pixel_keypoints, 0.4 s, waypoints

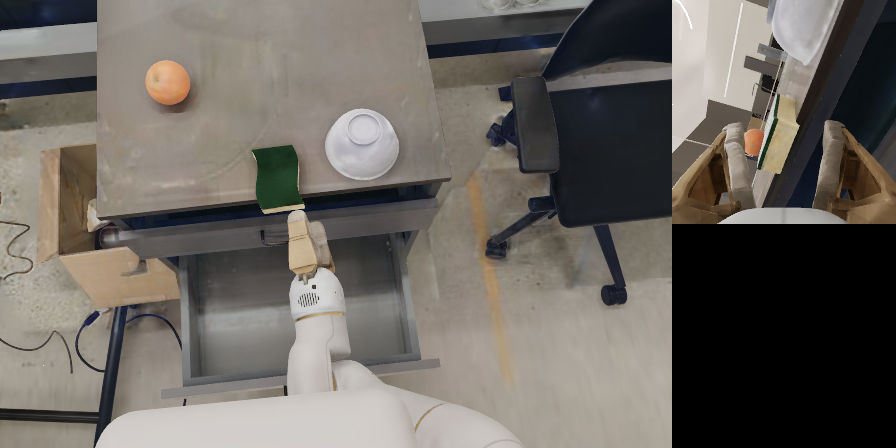R -46 2 953, -13 -94 30, 31 25 92, 65. Camera 929, 0 -30 -95

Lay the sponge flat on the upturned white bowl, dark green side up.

R471613502457497504467516499
